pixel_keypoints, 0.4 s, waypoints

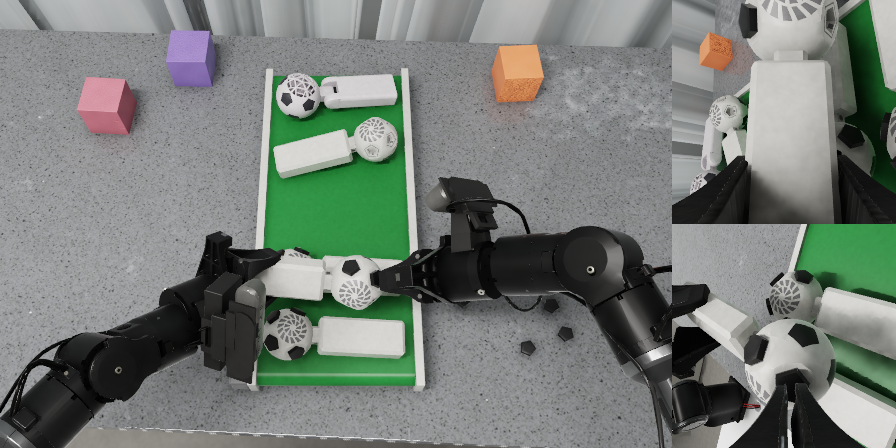R 61 61 714, -73 14 67, 67 3 74, 3. L -79 60 739, 65 -26 71, -10 90 42, 44. Camera 850, -1 -42 -91

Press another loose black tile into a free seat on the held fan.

R642562514543584514552583509 L345634499431590487432566512
